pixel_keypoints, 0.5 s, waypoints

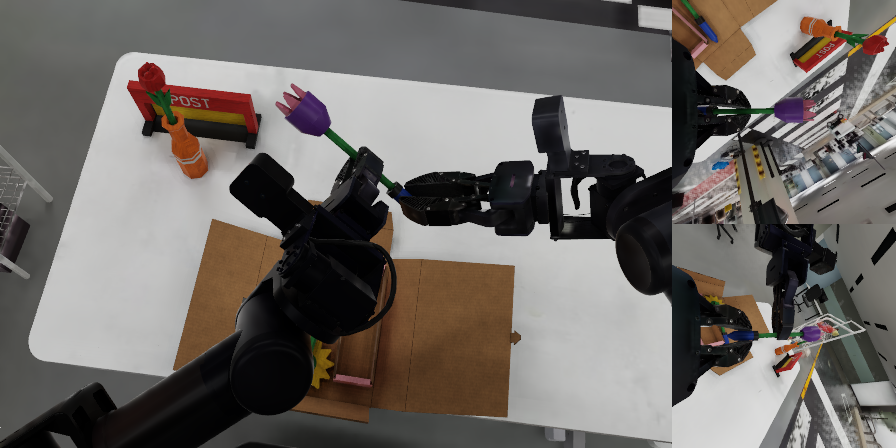R 102 -34 762, -89 -1 45, 34 -67 66, 19. L 33 -80 743, 18 -57 80, 64 -55 -54, 10. Camera 926, 0 -37 -93

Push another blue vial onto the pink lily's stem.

R665457495571465502575450486 L511482493536403500526416492
